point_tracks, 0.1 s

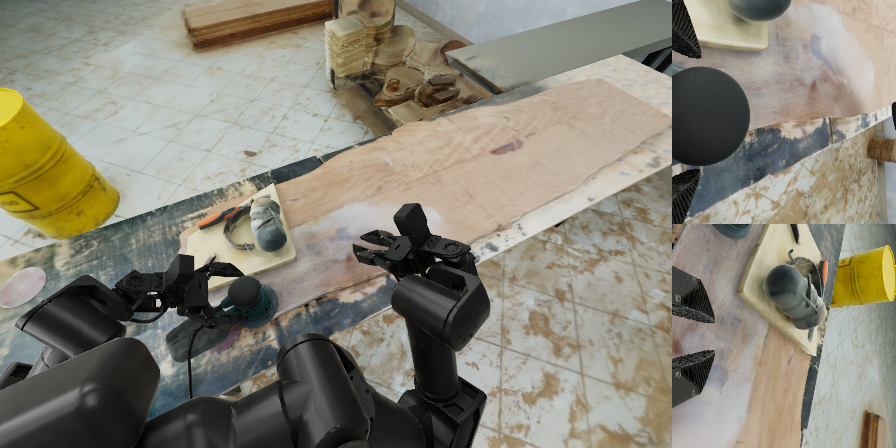R 59 47 676, -61 -13 78, 67 -61 42, 28. L -211 177 694, 75 16 65, 28 80 -53, 95. Camera 793, 0 -55 -83
0: (398.5, 253.4, 0.582)
1: (353.7, 249.4, 0.666)
2: (365.9, 237.0, 0.686)
10: (202.2, 294.0, 0.616)
11: (255.4, 316.1, 0.663)
12: (249.8, 273.7, 0.724)

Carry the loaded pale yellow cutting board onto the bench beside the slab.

0: (398.5, 253.4, 0.582)
1: (353.8, 249.3, 0.666)
2: (365.9, 237.0, 0.686)
10: (200.7, 293.2, 0.611)
11: (254.4, 315.6, 0.659)
12: (248.9, 272.9, 0.719)
